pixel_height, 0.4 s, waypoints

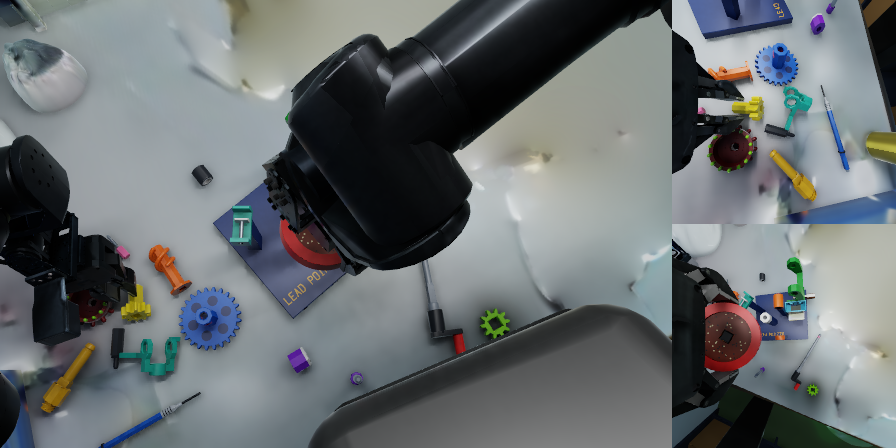R -15 616 150, -4 100 -6, 62 -3 -78, 96. L -334 856 117, 23 95 -23, -95 17 -26, 23. Camera 907, 0 97 25, 100 0 0

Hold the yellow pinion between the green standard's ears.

R323231290500500500475 L126291041499500500501
